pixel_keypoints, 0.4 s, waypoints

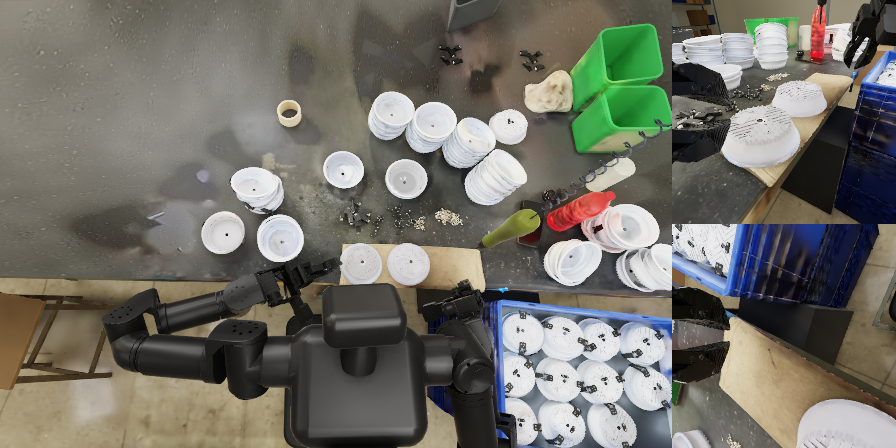R 442 217 1132, 42 0 91, -36 -92 16, 15. L 6 129 1107, 76 -19 62, -48 47 74, 17. Camera 1215, 1 -30 -95

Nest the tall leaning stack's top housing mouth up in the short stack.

R642598529645600527638582529 L472575500500562497504557503
